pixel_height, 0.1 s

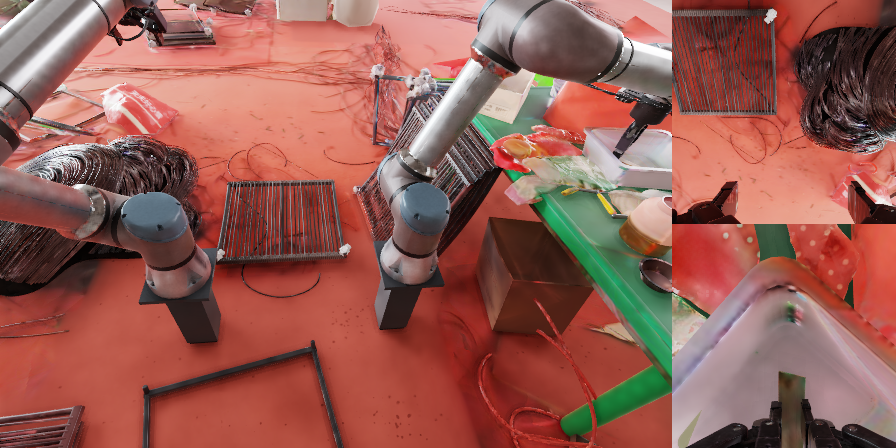R 853 538 858, 1 100 1, 75 -1 66, 17. L -452 323 904, -4 87 50, -100 0 -9, 87. Camera 1057, 4 71 70, 100 -6 0

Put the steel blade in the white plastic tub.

R617155516500500500483
